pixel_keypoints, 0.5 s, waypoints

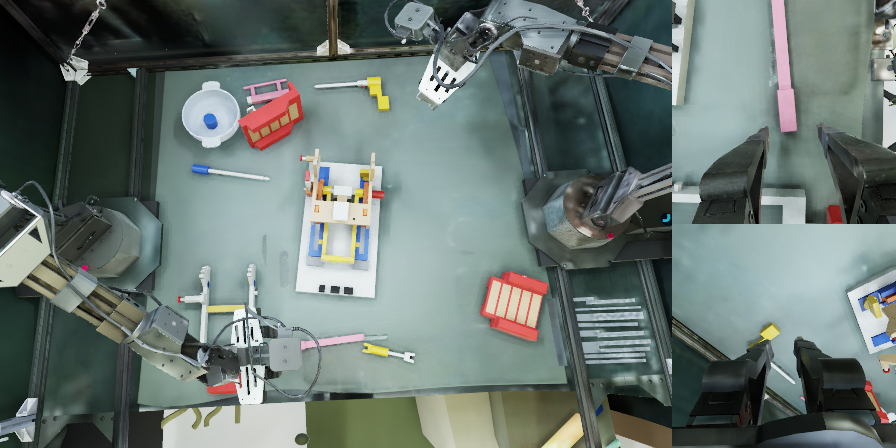R 170 -238 774, -20 12 97, -57 79 -21, 16. L -101 234 790, 47 17 86, 11 96 -25, 39. Camera 861, -1 -26 -97

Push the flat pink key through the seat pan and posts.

R625256500597296499589314501 L414693535456709531453657531
